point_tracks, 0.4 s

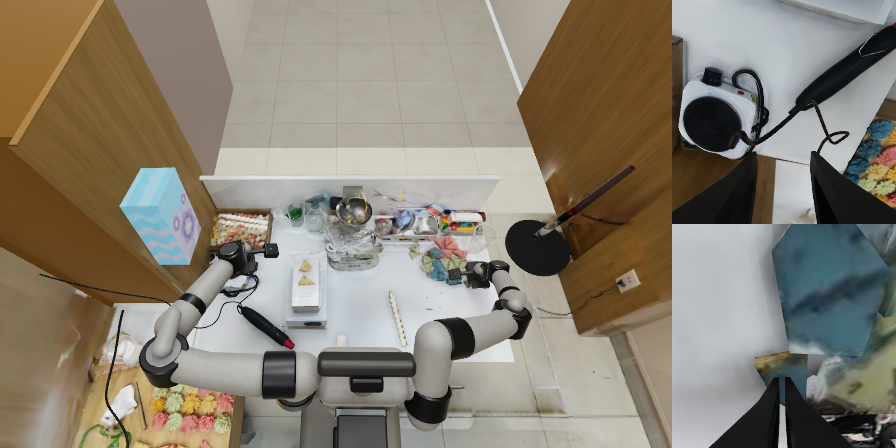R 525 229 1397, 1 50 87, -2 -87 50, 3. L -280 144 1148, 1 50 86, 25 84 -49, 33. Camera 1346, -1 -50 -86
0: (481.5, 271.0, 1.293)
1: (471.7, 285.8, 1.391)
2: (470.4, 280.1, 1.403)
10: (239.5, 252.8, 1.045)
11: (249.5, 276.6, 1.135)
12: (247.4, 261.7, 1.161)

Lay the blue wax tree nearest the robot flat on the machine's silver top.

0: (483.6, 275.8, 1.284)
1: (474.0, 292.2, 1.379)
2: (471.9, 282.7, 1.398)
10: (239.5, 252.8, 1.045)
11: (249.5, 276.7, 1.135)
12: (247.4, 261.7, 1.162)
